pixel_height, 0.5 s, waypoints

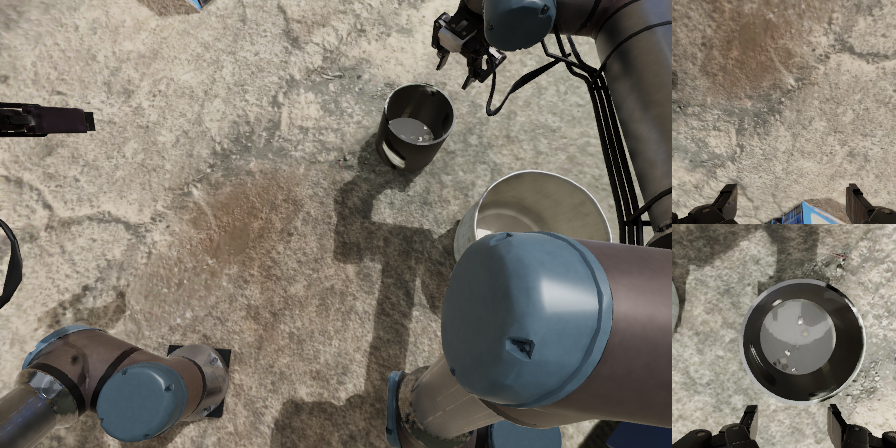R 222 610 476, 0 100 0, -72 0 70, 59. L -366 394 246, 5 86 50, -100 3 5, 87. Camera 830, -2 96 26, 100 2 0

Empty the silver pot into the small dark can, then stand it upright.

done
